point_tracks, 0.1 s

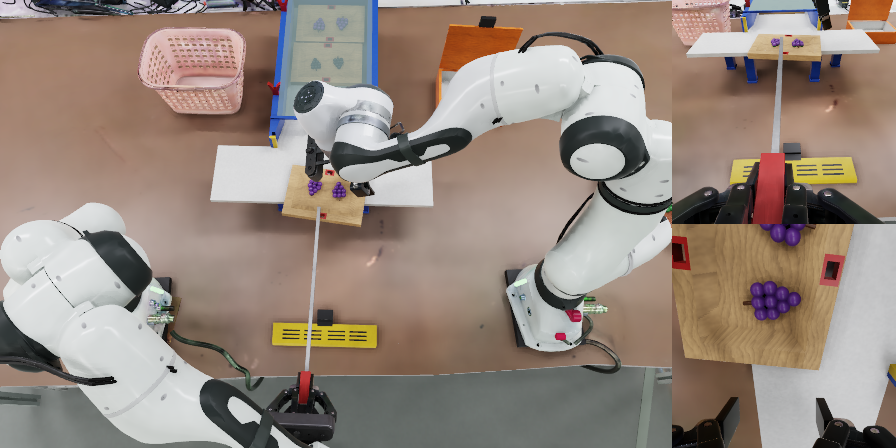R 83 -107 1195, 39 37 85, 4 -92 38, 66. L -62 318 991, 4 -54 84, 100 4 -2, 21. Camera 1267, -1 -38 -93
0: (352.5, 156.2, 1.094)
1: (369.9, 195.8, 1.179)
2: (370.4, 164.5, 1.212)
10: (299.5, 434.8, 0.890)
11: (315.7, 381.7, 0.990)
12: (295.4, 380.8, 0.991)

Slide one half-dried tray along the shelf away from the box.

0: (352.4, 156.2, 1.094)
1: (369.9, 195.8, 1.179)
2: (370.4, 164.5, 1.212)
10: (301.6, 450.5, 0.882)
11: (312.1, 394.8, 0.982)
12: (302.1, 394.5, 0.982)
